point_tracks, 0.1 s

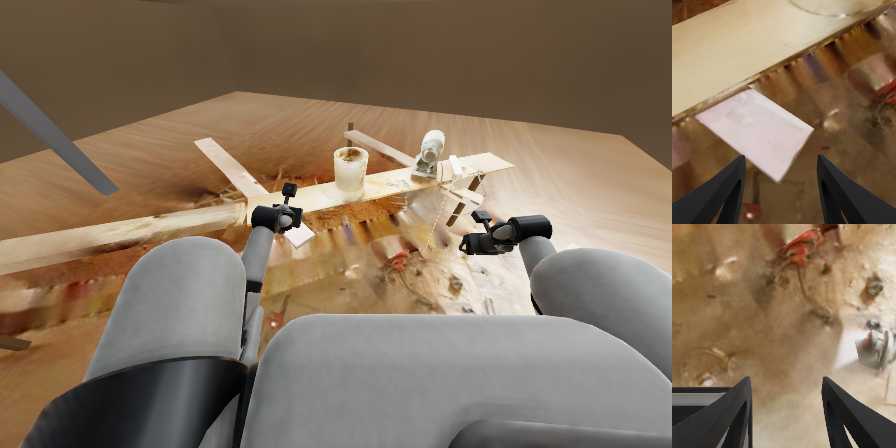R 474 87 674, 0 30 95, 100 1 -1, 46. L -159 -34 716, 10 -8 99, 98 19 -8, 46. Base. Camera 679, 0 -69 -72
0: (495.0, 241.1, 0.559)
1: (458.9, 248.0, 0.674)
2: (477.4, 248.2, 0.674)
10: (282.2, 216.5, 0.597)
11: (302.7, 216.8, 0.714)
12: (286.0, 213.6, 0.719)
base: (0.000, 0.000, 0.000)

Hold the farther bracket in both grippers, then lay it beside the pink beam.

0: (495.0, 241.0, 0.559)
1: (458.8, 248.0, 0.674)
2: (477.3, 248.2, 0.674)
10: (282.2, 216.5, 0.597)
11: (302.6, 216.7, 0.714)
12: (286.0, 213.6, 0.719)
base: (0.009, -0.002, 0.005)
